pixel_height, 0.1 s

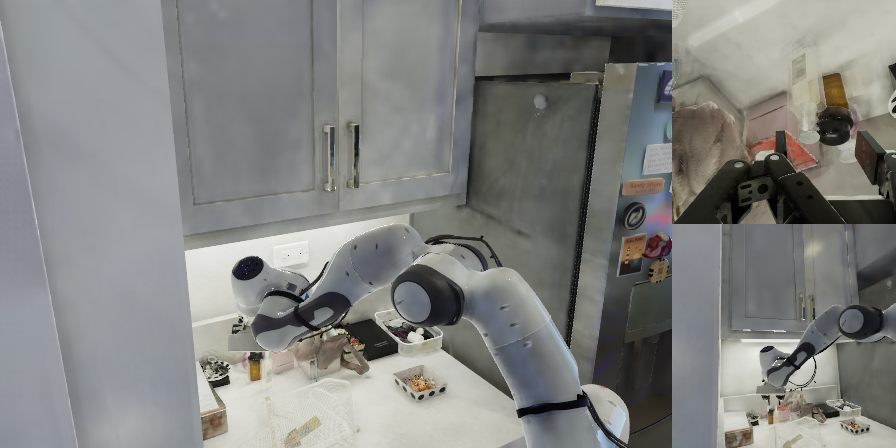R -192 719 1230, 0 86 51, -100 1 -2, 54. Camera 851, 0 30 96, 100 0 0

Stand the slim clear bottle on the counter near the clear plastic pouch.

R264347132500495500499
